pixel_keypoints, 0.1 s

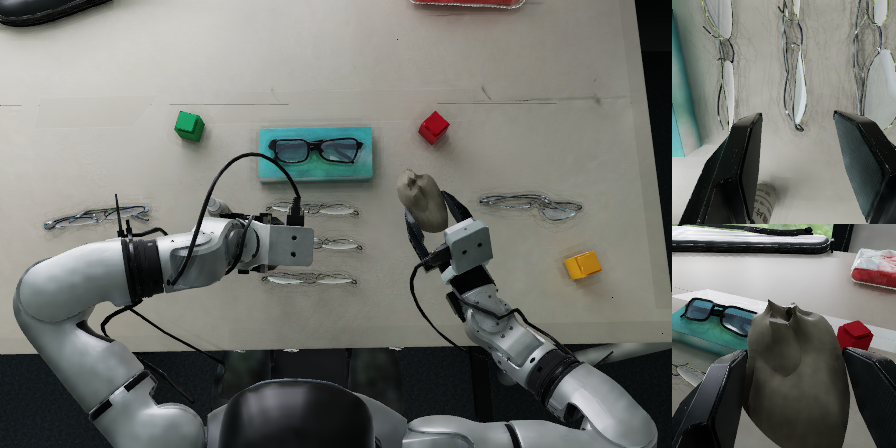R 124 -23 756, -42 -83 37, 90 -42 9, 53. L -82 27 804, 34 2 94, -6 100 0, 40. Camera 861, 1 -18 -98

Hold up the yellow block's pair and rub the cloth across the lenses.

R636590500573487501610462499 L405531536444562531445496532
